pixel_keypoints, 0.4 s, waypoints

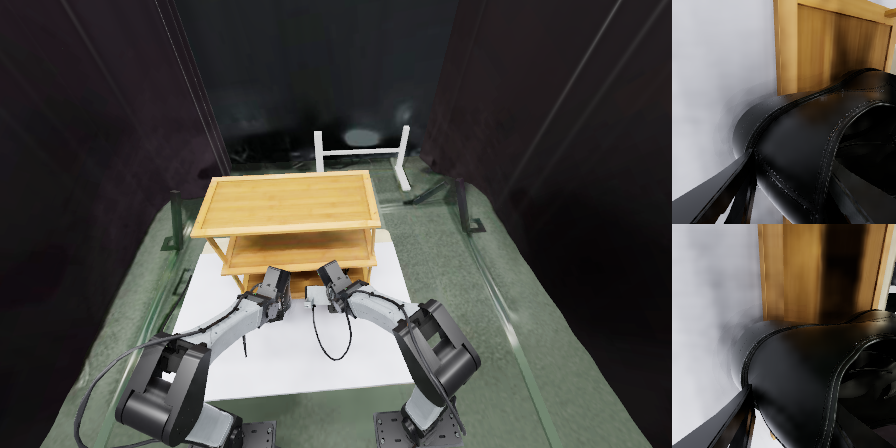R -2 223 855, -13 18 98, -7 -98 17, 42. L -200 247 845, -15 20 97, -6 -98 19, 42. Camera 854, -1 -68 -73

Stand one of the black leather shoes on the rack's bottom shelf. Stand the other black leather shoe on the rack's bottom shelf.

R503601507494609505494584503 L434609510435589505435614512
